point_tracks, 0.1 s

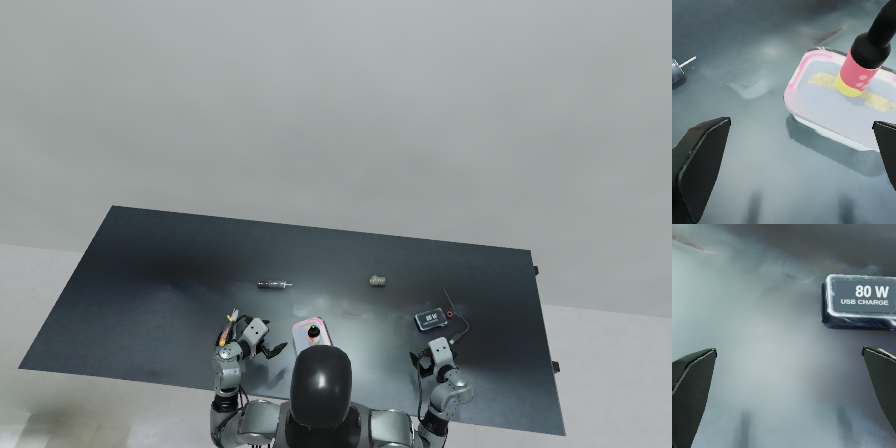R 262 369 1100, -29 -26 92, 94 -26 22, 82. L -176 319 1092, 65 -15 74, 66 60 -46, 82. Camera 1217, 2 -57 -82
0: (448.8, 375.9, 0.990)
1: (410.0, 355.7, 1.089)
2: (440.9, 344.2, 1.111)
10: (240.8, 350.4, 1.003)
11: (285.9, 346.9, 1.069)
12: (265.4, 321.3, 1.116)

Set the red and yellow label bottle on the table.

10: (248.1, 352.3, 1.009)
11: (293.2, 351.8, 1.069)
12: (275.0, 323.8, 1.117)
